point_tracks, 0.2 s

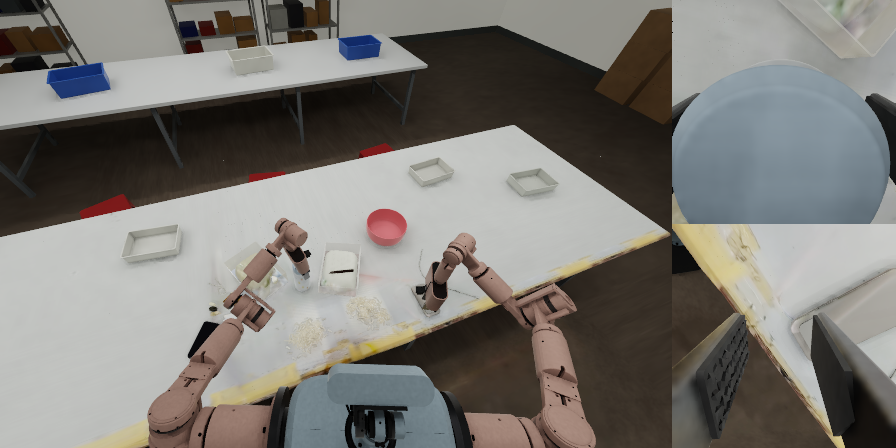R 356 312 1127, -2 65 76, 19 -74 64, 33. L -148 196 1229, 11 58 81, 54 64 -54, 82. Camera 1206, 2 -65 -76
0: (434.4, 288.2, 1.036)
1: (426.0, 309.0, 1.110)
2: (425.8, 296.7, 1.144)
10: (295.6, 255.6, 1.132)
11: (307.5, 278.1, 1.202)
12: (296.2, 260.9, 1.256)

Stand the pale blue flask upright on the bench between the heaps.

0: (434.4, 288.2, 1.036)
1: (426.0, 309.0, 1.110)
2: (425.8, 296.6, 1.144)
10: (295.8, 256.2, 1.136)
11: (307.2, 278.0, 1.207)
12: (296.7, 262.0, 1.258)
